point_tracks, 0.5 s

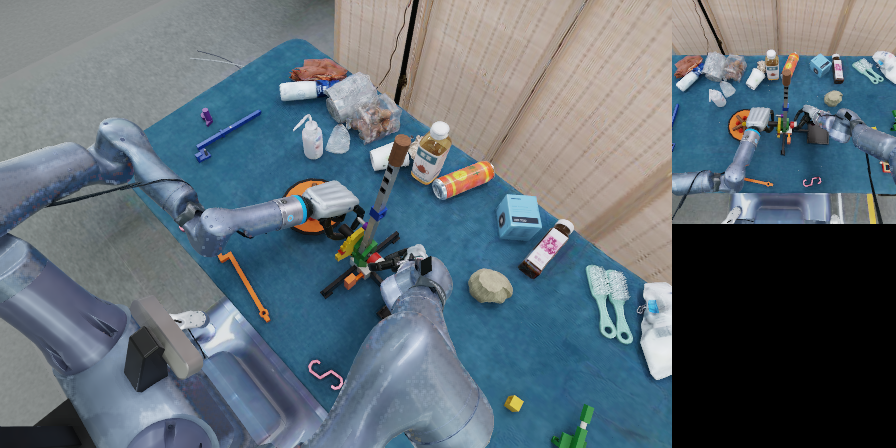R 92 82 812, -74 -4 67, 66 -21 72, 51, tips -10 91 124, -22 133 145, -24 79 88, -41 80 80, -57 82 66. L 25 19 847, 36 72 59, 76 -59 26, 21, tips 0 98 117, 19 117 147, 19 78 80, 37 82 73, 54 83 64. Camera 850, 0 -46 -89
0: (431.6, 269.4, 0.732)
1: (369.8, 267.8, 0.787)
2: (389.4, 258.3, 0.838)
3: (-0.010, 0.091, 0.124)
4: (-0.022, 0.133, 0.145)
5: (-0.024, 0.079, 0.088)
6: (-0.041, 0.080, 0.080)
7: (-0.057, 0.082, 0.066)
10: (327.2, 190.6, 0.776)
11: (354.4, 227.3, 0.852)
12: (340.3, 238.4, 0.842)
13: (0.000, 0.098, 0.117)
14: (0.019, 0.117, 0.147)
15: (0.019, 0.078, 0.080)
16: (0.037, 0.082, 0.073)
17: (0.054, 0.083, 0.064)

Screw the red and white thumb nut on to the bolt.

0: (423.0, 271.6, 0.716)
1: (364.7, 272.4, 0.788)
2: (389.7, 254.4, 0.831)
6: (-0.041, 0.080, 0.079)
10: (327.3, 190.6, 0.776)
11: (350.9, 230.1, 0.850)
12: (344.0, 235.6, 0.845)
13: (0.000, 0.098, 0.118)
14: (0.019, 0.116, 0.147)
